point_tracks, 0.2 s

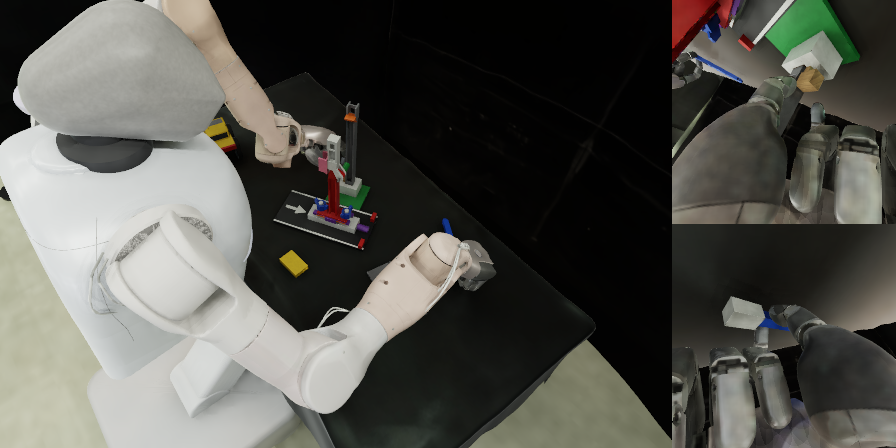R 294 104 1074, 4 40 92, -100 3 2, 12, tips -41 -87 195, -39 -105 194, -22 -78 97, -3 -80 91, 16 -85 80. L 8 -151 1215, 46 68 58, 39 -74 56, 33, tips -45 76 196, -43 118 196, -25 78 97, -3 80 93, 15 86 83. Camera 950, -1 -61 -79
0: (472.0, 250.3, 0.964)
1: (466.6, 267.6, 1.074)
2: (453.3, 268.0, 1.075)
3: (-0.041, -0.087, 0.195)
4: (-0.039, -0.105, 0.194)
5: (-0.022, -0.078, 0.097)
6: (-0.003, -0.080, 0.091)
7: (0.016, -0.085, 0.080)
10: (317.2, 132.5, 1.146)
11: (342.5, 161.4, 1.230)
12: (335.1, 174.5, 1.200)
13: (-0.045, 0.076, 0.196)
14: (-0.043, 0.118, 0.196)
15: (-0.025, 0.078, 0.097)
16: (-0.003, 0.080, 0.093)
17: (0.015, 0.086, 0.083)

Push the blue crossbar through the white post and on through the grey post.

0: (471.9, 250.6, 0.964)
1: (464.1, 268.0, 1.074)
2: (455.6, 268.3, 1.074)
10: (317.3, 132.4, 1.146)
11: (342.8, 161.0, 1.230)
12: (334.9, 174.8, 1.199)
14: (-0.043, 0.117, 0.196)
